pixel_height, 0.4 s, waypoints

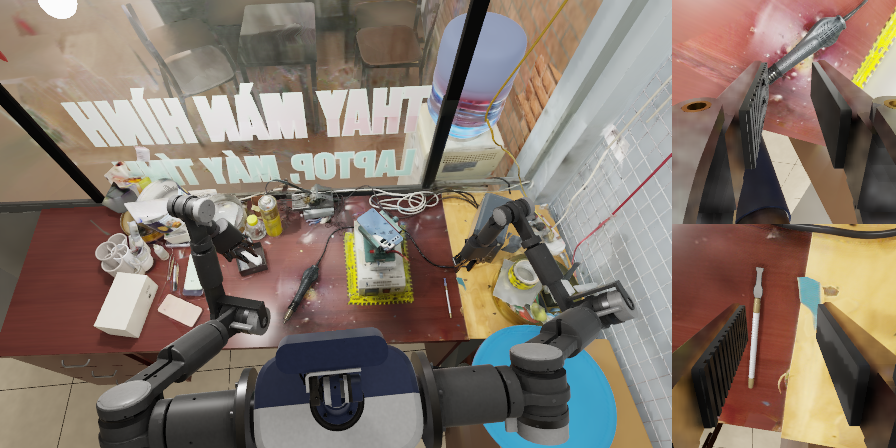R 409 1302 586, -9 100 -2, 98 9 15, 38. L -296 1119 551, 31 95 6, 82 -30 49, 24. Camera 1426, -2 86 51, 100 3 0

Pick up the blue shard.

R462276047503482491502 L249257306500500500503
